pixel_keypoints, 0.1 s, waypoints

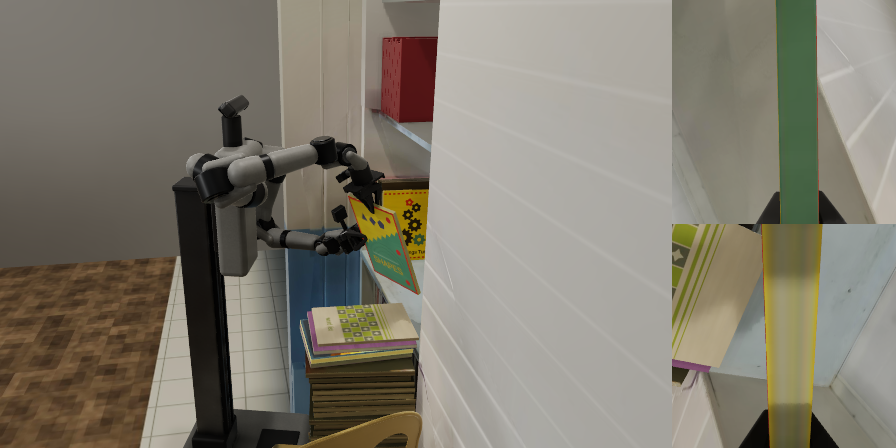R 103 -43 1628, 33 82 46, 77 -52 37, 11. L 91 37 1763, 42 -6 -91, -76 52 -39, 11. Camera 883, 0 -94 -34

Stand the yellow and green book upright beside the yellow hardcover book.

R532414515538476510543473508 L511525503526524505531519503
